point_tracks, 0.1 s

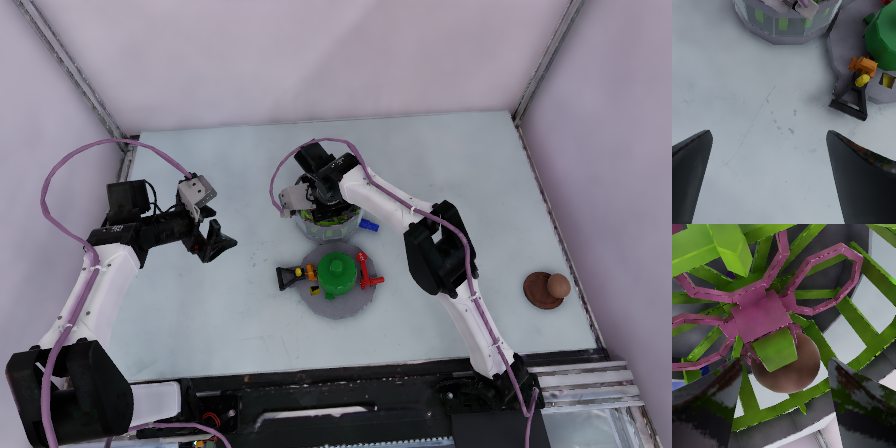R 8 -71 1026, -10 11 99, -29 -95 8, 60. L -240 4 858, 69 -22 68, 61 69 -39, 83. Camera 923, -1 -49 -87
0: (345.5, 185.8, 0.907)
1: (344.1, 210.7, 1.023)
2: (334.7, 180.5, 1.029)
10: (164.3, 240.4, 0.776)
11: (233.4, 243.6, 0.838)
12: (208.8, 209.3, 0.878)

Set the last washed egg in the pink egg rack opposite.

0: (350.2, 180.8, 0.861)
1: (347.7, 207.0, 0.977)
2: (338.2, 175.3, 0.982)
10: (164.4, 240.4, 0.776)
11: (233.5, 243.7, 0.838)
12: (208.9, 209.3, 0.878)
